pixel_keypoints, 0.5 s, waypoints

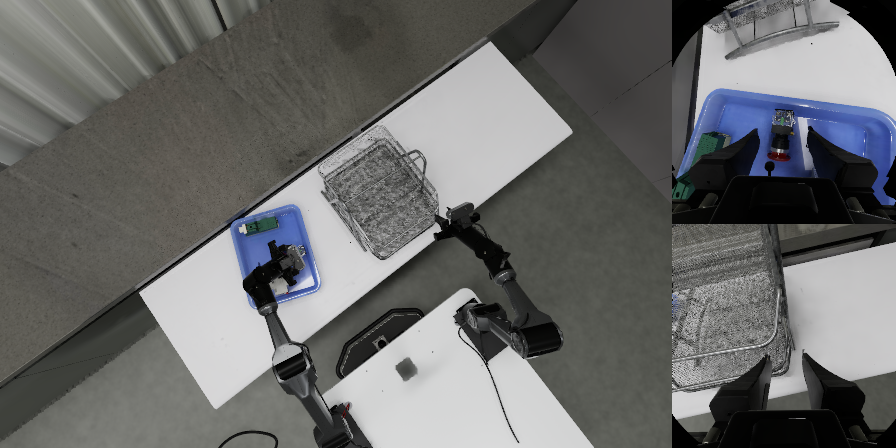R 343 -26 1229, -37 -47 80, 89 -42 16, 39. L -143 106 1282, 38 -25 89, 45 89 6, 61. Camera 1340, 0 -18 -98

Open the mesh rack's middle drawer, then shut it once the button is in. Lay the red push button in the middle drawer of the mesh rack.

R625507515596485515609476513 L445557531467555528458528530
